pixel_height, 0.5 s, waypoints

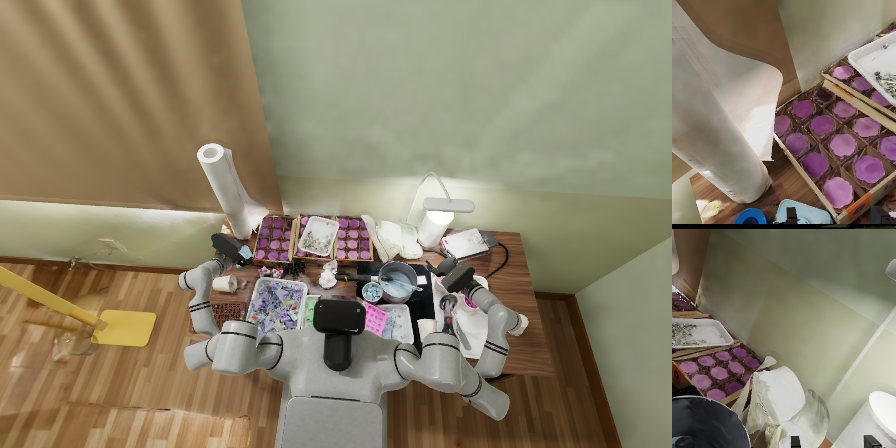R 362 1090 538, -33 50 80, 75 -38 54, 58. L -342 1194 605, 17 75 64, 79 28 -55, 66. Camera 1347, 1 85 53, 100 -1 0

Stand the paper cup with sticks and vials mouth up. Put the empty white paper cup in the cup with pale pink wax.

R442268250477438448475 L214274136472554555500
